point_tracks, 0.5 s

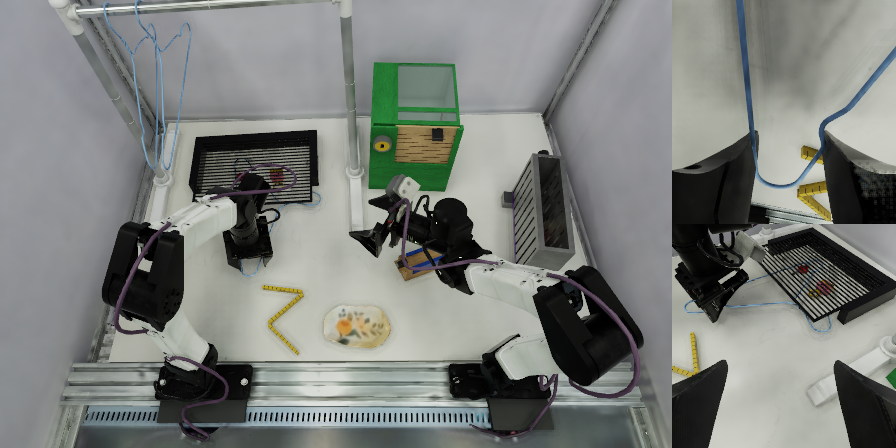R 60 -15 918, -87 -37 33, 49 -76 42, 84. L -200 91 1044, -8 38 92, 97 -17 16, 51. Camera 980, -4 -50 -87
0: (418.0, 238.7, 0.878)
1: (352.9, 236.0, 0.896)
2: (375.8, 198.5, 0.940)
10: (246.6, 245.3, 0.934)
11: (266.9, 259.6, 1.050)
12: (236.7, 265.3, 1.039)

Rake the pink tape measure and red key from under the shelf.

0: (418.0, 238.8, 0.878)
1: (352.9, 236.2, 0.896)
2: (375.8, 198.5, 0.941)
10: (252.1, 256.5, 0.908)
11: (262.3, 277.3, 1.016)
12: (249.2, 281.1, 1.008)
